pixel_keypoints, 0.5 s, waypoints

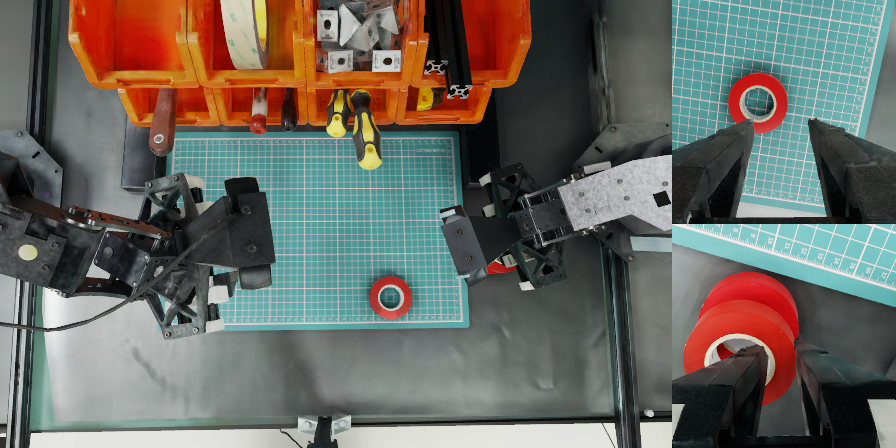R 225 17 640, -6 18 98, -31 -94 15, 15. L -124 38 511, 29 9 95, 18 97 -14, 30. Camera 678, 2 -16 -99

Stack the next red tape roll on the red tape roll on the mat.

R706491470662527477657507474 L319545484397586485389513487
